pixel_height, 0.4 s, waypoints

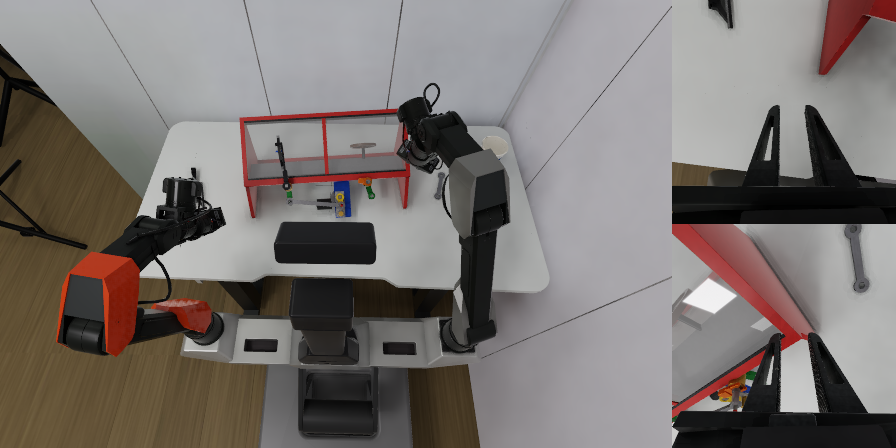R 193 741 589, 5 91 41, 84 18 -51, 23. L -324 768 442, 1 78 62, 97 -17 19, 21. Camera 892, -1 87 48, 100 2 0

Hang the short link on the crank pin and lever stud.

R434162137494488488501 L214219124500500500499
